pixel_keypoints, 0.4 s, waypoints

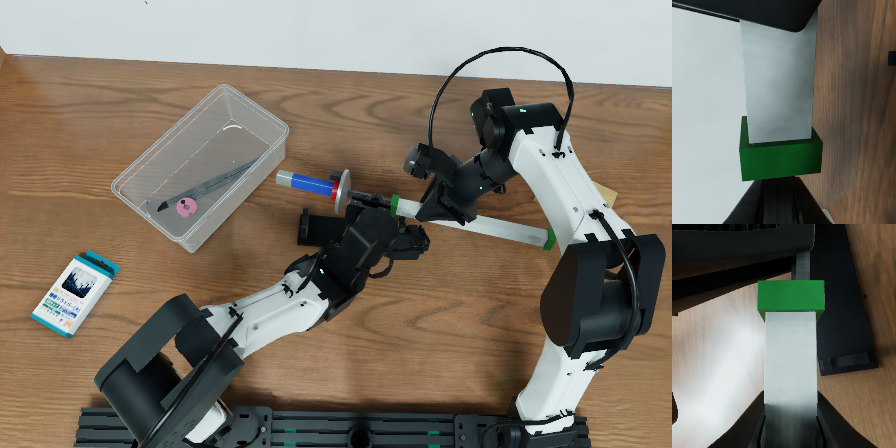R 146 -21 847, -60 44 67, 23 -71 67, 20. L 67 -36 854, 28 -59 75, -11 76 64, 14. Camera 933, 2 -41 -91

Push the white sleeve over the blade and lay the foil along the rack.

R642427498584488504586472493 L529535499542474494544460504
